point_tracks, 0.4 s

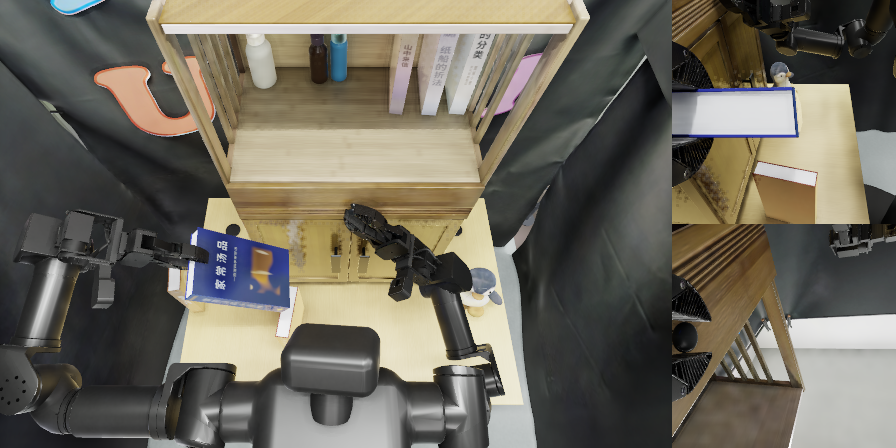R 39 -23 896, -74 -52 -43, 64 -34 -69, 26. L -310 82 893, 75 25 62, -66 37 65, 35. Camera 1423, -1 -45 -89
0: (389.2, 240.8, 0.947)
1: (346.5, 217.7, 0.912)
2: (360.3, 210.3, 0.880)
10: (143.7, 249.4, 0.819)
11: (194.0, 264.1, 0.911)
12: (204.6, 256.5, 0.875)

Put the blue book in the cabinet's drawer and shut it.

0: (389.2, 240.8, 0.947)
1: (350.3, 215.6, 0.903)
2: (356.3, 212.4, 0.889)
10: (142.5, 235.1, 0.758)
11: (208.0, 240.8, 0.797)
12: (207.8, 236.5, 0.780)
